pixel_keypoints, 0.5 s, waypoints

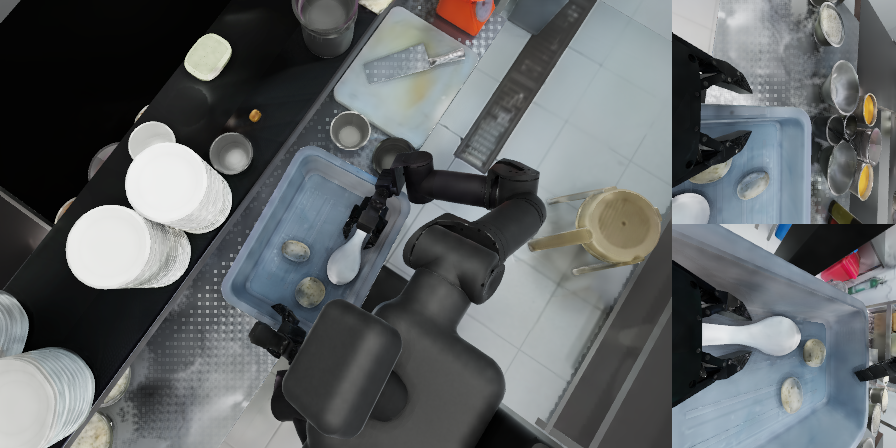R 64 54 1236, -30 65 70, -88 -47 6, 58. L -191 272 1116, -51 -16 85, 48 -87 13, 71. Camera 1260, 0 -14 -99

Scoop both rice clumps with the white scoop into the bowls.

R534487498525529499515521497 L450669500437632498429655502
